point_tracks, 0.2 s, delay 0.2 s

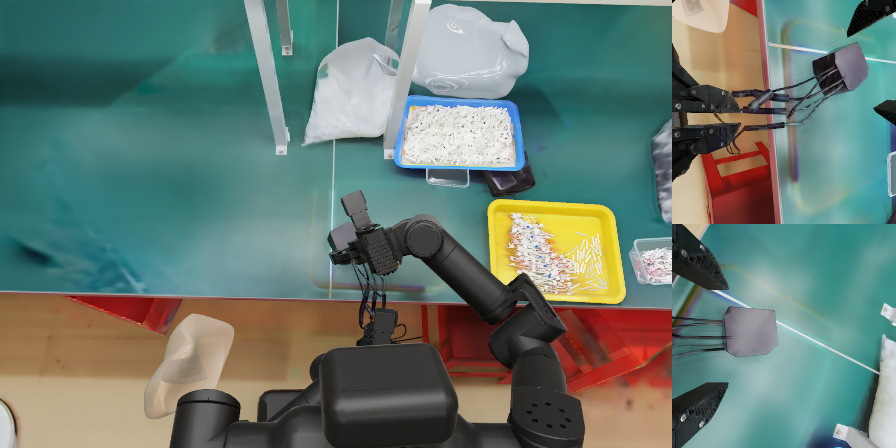R 56 50 1258, -16 1 99, 91 -38 15, 108. L 98 253 1246, 6 -25 97, 99 12 -3, 15. Camera 1277, 1 -34 -94
0: (369.7, 245.9, 1.140)
1: (334.8, 254.4, 1.249)
2: (382.2, 234.5, 1.268)
10: (377.6, 352.3, 1.130)
11: (383.6, 329.0, 1.245)
12: (369.4, 327.2, 1.246)

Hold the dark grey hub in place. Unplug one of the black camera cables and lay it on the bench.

0: (366.5, 246.2, 1.143)
1: (332.1, 254.9, 1.252)
2: (379.3, 234.9, 1.272)
10: (382.9, 354.9, 1.129)
11: (387.8, 330.8, 1.245)
12: (373.8, 329.4, 1.245)
